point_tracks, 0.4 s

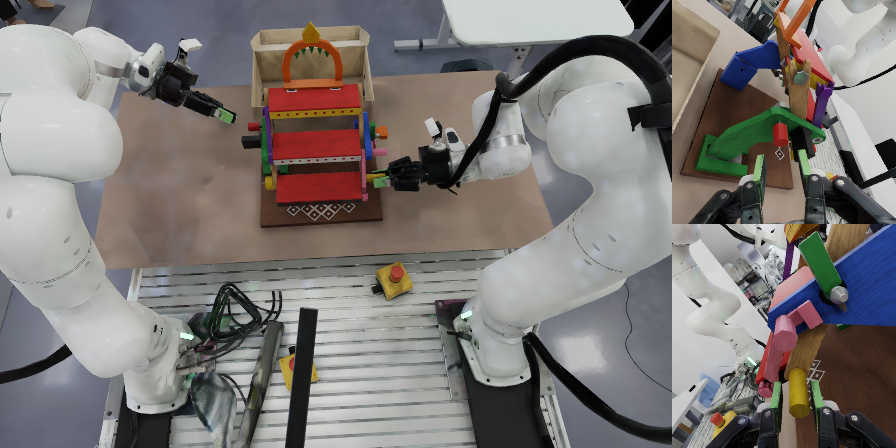R 102 -109 967, -98 16 9, -2 -57 82, 32. L -252 -253 947, 89 43 18, 3 33 -94, 34. Camera 939, -1 -43 -90
0: (428.1, 170.4, 0.956)
1: (379.4, 184.1, 0.946)
2: (377.2, 173.8, 0.989)
10: (180.9, 92.5, 0.926)
11: (226.7, 118.1, 0.921)
12: (231.8, 116.3, 0.972)

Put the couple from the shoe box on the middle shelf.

0: (432.0, 169.6, 0.955)
1: (383.2, 183.3, 0.944)
2: (380.8, 173.2, 0.986)
10: (184.2, 87.0, 0.928)
11: (229.3, 114.9, 0.927)
12: (234.2, 112.3, 0.978)
